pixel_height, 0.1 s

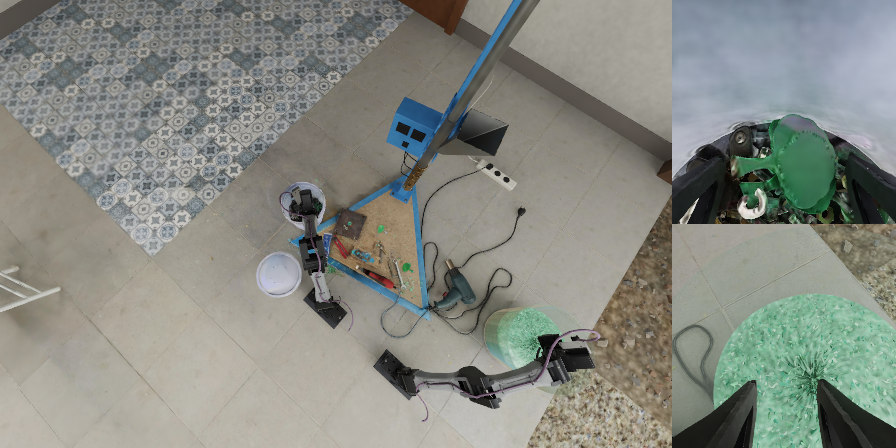R 851 1099 -186, 64 74 20, 30 0 -95, 36. L -202 1304 476, -39 73 55, 81 -1 58, 72. Camera 1362, 0 97 26, 100 0 0

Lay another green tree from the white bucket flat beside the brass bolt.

R554342262500500500501 L300201058500500500496
